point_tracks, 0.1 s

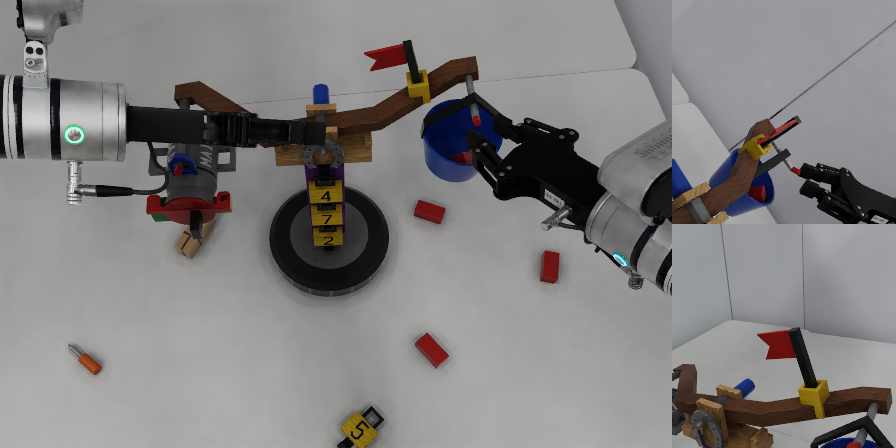R 146 -81 598, -52 -52 68, 84 -47 28, 26. L -30 -74 525, 93 0 36, 35 15 -92, 30. Camera 799, 0 -46 -89
0: (596.2, 201.1, 0.516)
1: (473.9, 147.6, 0.591)
2: (512.3, 125.9, 0.604)
10: (146.2, 124.3, 0.482)
11: (309.2, 133.3, 0.502)
12: (290.7, 131.9, 0.548)

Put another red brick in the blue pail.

0: (605.0, 201.1, 0.504)
1: (479.8, 146.0, 0.579)
2: (518.3, 124.5, 0.591)
10: (146.2, 124.4, 0.482)
11: (309.0, 133.4, 0.502)
12: (290.8, 131.8, 0.547)
